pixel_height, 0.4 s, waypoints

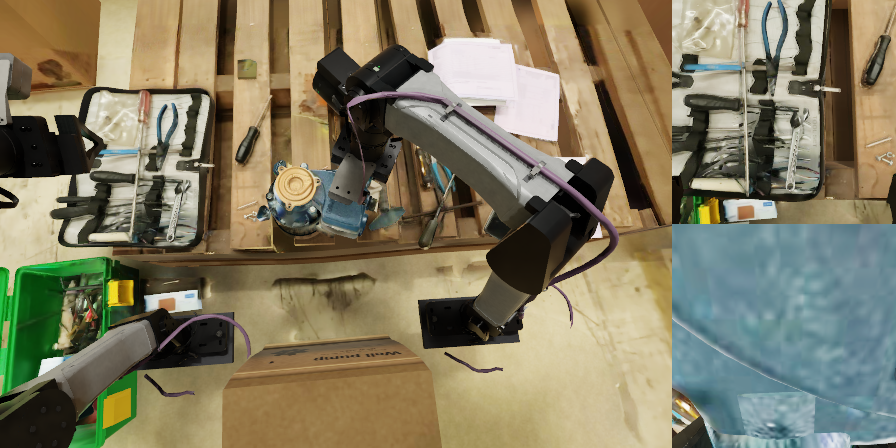R 67 555 246, 1 100 0, -92 1 40, 51. L -364 397 207, -2 86 51, 100 0 5, 89. Camera 722, 3 97 24, 100 -3 0

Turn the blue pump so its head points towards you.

R359183172498537509459 L060145325500500500501
